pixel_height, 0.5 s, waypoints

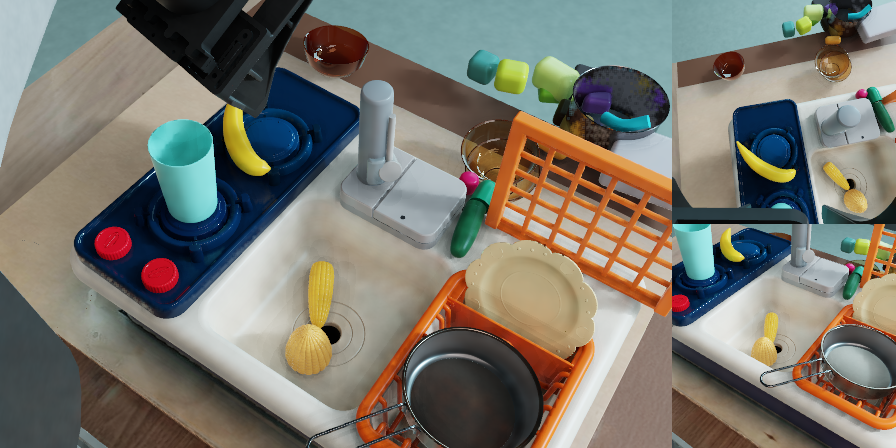R -80 370 395, 35 84 40, 70 5 -72, 62. Camera 552, 0 81 59, 100 0 0

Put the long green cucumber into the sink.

R342165145502501488482
